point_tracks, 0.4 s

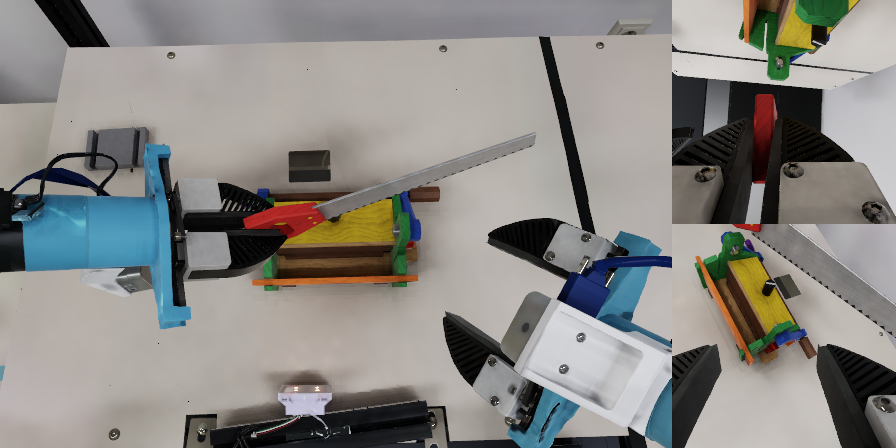R 123 52 400, -50 -32 80, 45 -89 -8, 68. L -64 4 446, 86 -1 52, -24 -89 39, 12. Camera 619, 0 -34 -94
0: (620.7, 364.8, 0.304)
1: (456.9, 330.5, 0.403)
2: (505.8, 239.2, 0.396)
10: (131.8, 230.3, 0.384)
11: (265.1, 213.5, 0.453)
12: (271.4, 243.6, 0.440)

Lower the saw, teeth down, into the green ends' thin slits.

0: (619.9, 368.7, 0.302)
1: (454.4, 334.8, 0.400)
2: (502.4, 243.0, 0.395)
10: (106.0, 264.1, 0.400)
11: (235.3, 264.4, 0.475)
12: (235.9, 283.7, 0.468)
